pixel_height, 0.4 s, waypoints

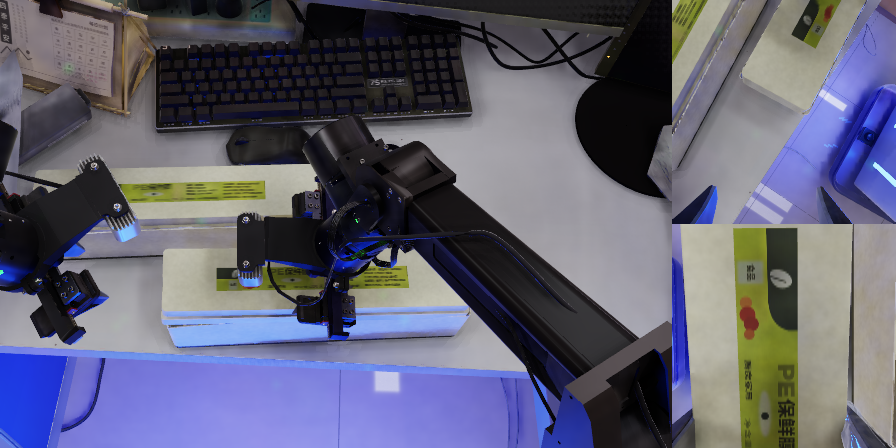R 24 745 356, -37 93 5, -7 -9 99, 70. L -181 654 308, 39 89 26, 55 0 -84, 52. Camera 848, 7 87 49, 100 -8 0

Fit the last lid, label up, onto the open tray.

R307279094489499497459 L083274194500500500500
